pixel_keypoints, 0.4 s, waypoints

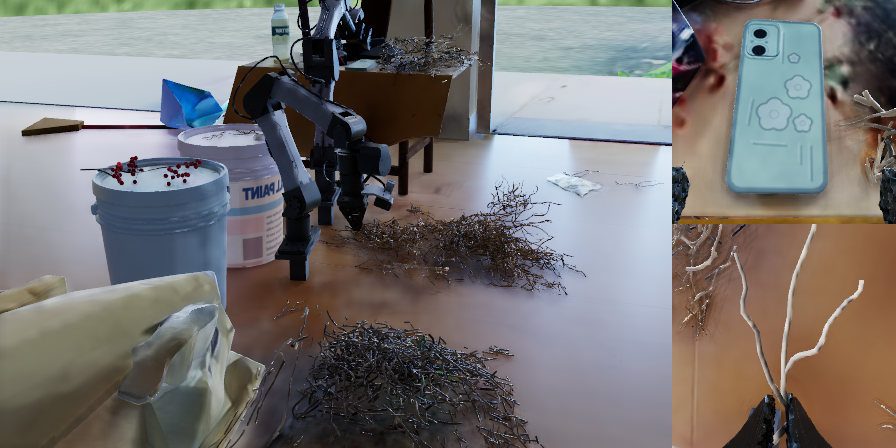R 50 4 2058, 10 91 40, -19 41 -89, 9. L 61 -578 2739, 30 42 86, 93 6 -36, 93. Camera 820, -1 -95 -32

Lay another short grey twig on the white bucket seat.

R512364539511422546511428550 L508203500536236499501237501
